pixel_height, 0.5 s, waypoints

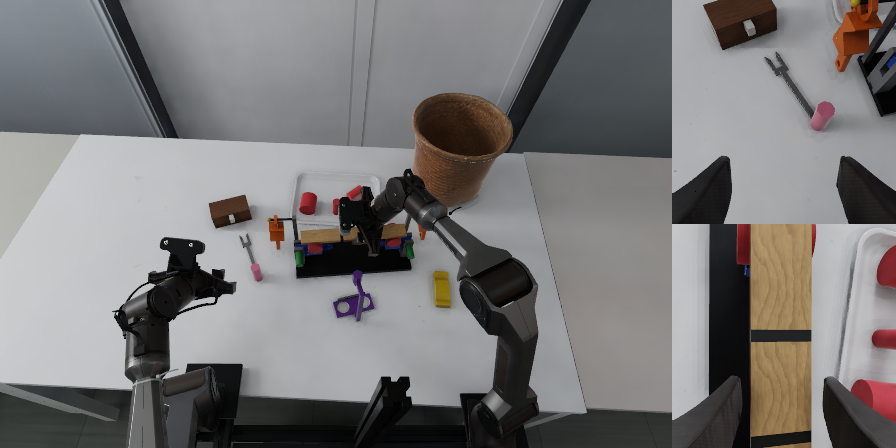R 62 805 522, -36 92 16, -9 -21 97, 48. L -255 741 374, 10 74 67, 99 0 -14, 61. Camera 937, 1 83 56, 100 -2 0

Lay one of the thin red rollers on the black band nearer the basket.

R357231131500501499501 L208273194499500500501
